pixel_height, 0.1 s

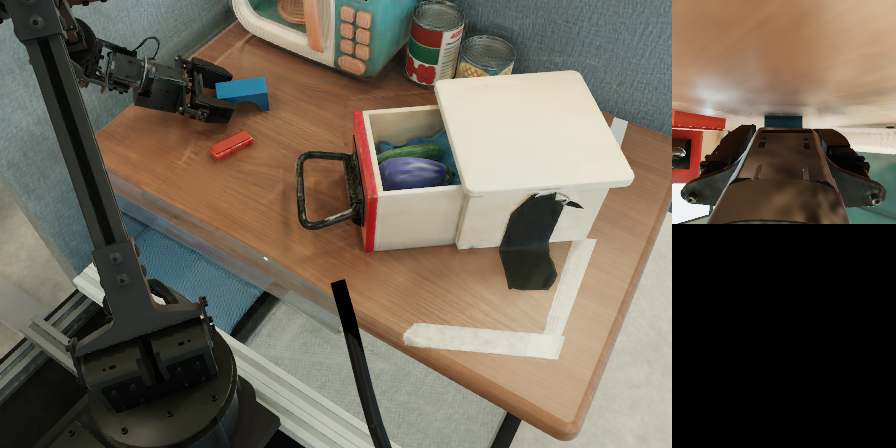R -133 484 564, 85 49 18, -21 1 98, 48. Camera 504, 0 79 61, 100 0 0

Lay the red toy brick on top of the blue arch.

R225084039497500505501
